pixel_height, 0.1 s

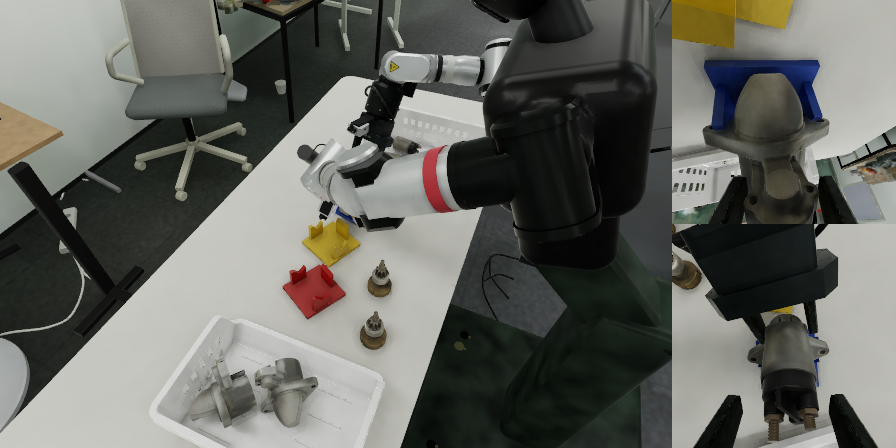R 84 727 945, -29 89 -36, -76 1 65, 66. L 34 786 886, 23 75 62, -85 -16 50, 52. Camera 913, 0 73 68, 100 0 0

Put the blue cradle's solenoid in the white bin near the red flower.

R364154192500496502501 L348184127500500500459
